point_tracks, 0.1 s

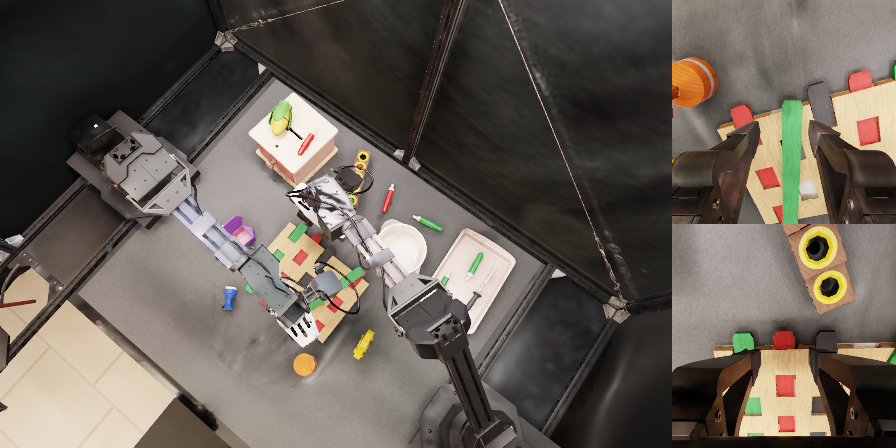R -39 11 1091, -5 35 93, 77 62 -19, 37. L -94 203 1030, 2 30 95, -56 -78 26, 40. Camera 1107, -1 -29 -96
0: (319.8, 208.7, 0.979)
1: (309.4, 221.1, 1.097)
2: (328.3, 236.5, 1.086)
10: (285.6, 310.9, 0.916)
11: (284.9, 306.6, 1.038)
12: (300.0, 330.0, 1.022)

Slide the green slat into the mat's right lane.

0: (319.8, 208.7, 0.979)
1: (309.5, 221.2, 1.097)
2: (328.3, 236.5, 1.086)
10: (285.0, 310.2, 0.929)
11: (284.3, 306.4, 1.051)
12: (298.1, 327.8, 1.037)
